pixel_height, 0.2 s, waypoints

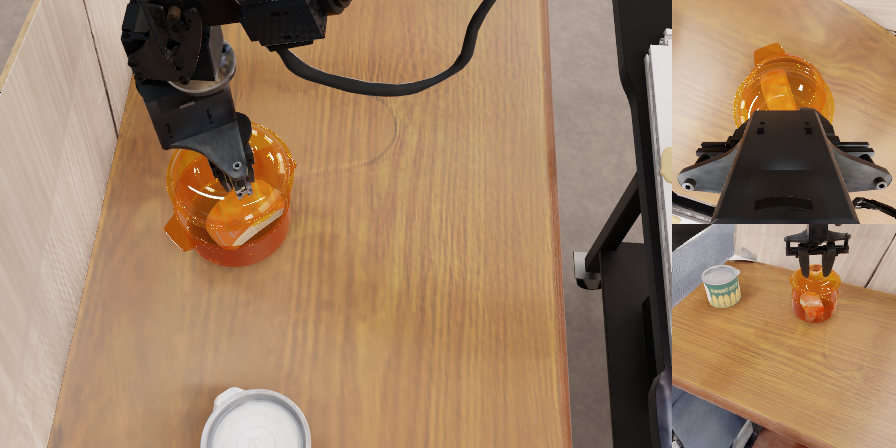R -79 472 292, 0 100 0, -39 0 92, 23. Camera 566, -1 89 45, 100 1 0

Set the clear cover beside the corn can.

R223152097500500502493
